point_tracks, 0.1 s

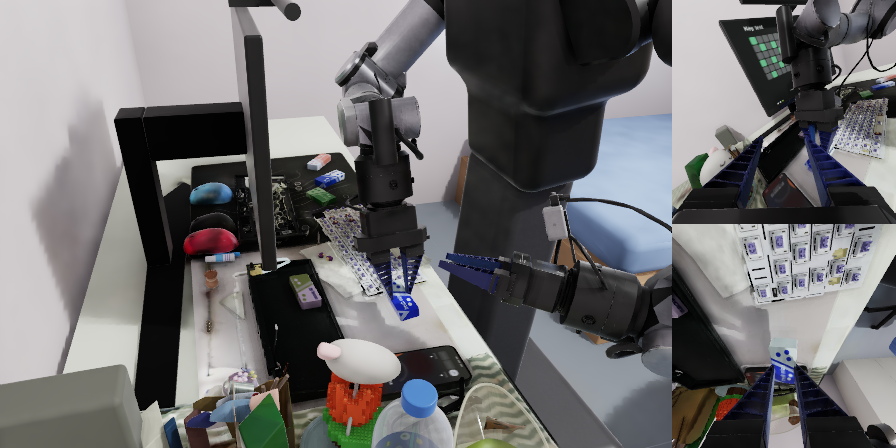R 106 115 815, 11 96 24, 96 -17 22, 28. L 162 51 691, -90 -29 32, 37 -10 92, 63. Camera 574, 1 -86 -51
0: (392.9, 223.7, 0.786)
1: (385.6, 295.5, 0.809)
2: (412.2, 289.9, 0.820)
10: (537.0, 288.2, 0.652)
11: (453.9, 255.2, 0.729)
12: (445.2, 265.2, 0.652)

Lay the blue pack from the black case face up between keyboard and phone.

0: (395.5, 226.6, 0.786)
1: (393.9, 296.2, 0.814)
2: (404.9, 293.9, 0.819)
10: (536.9, 288.2, 0.652)
11: (453.9, 255.2, 0.729)
12: (445.2, 265.2, 0.652)
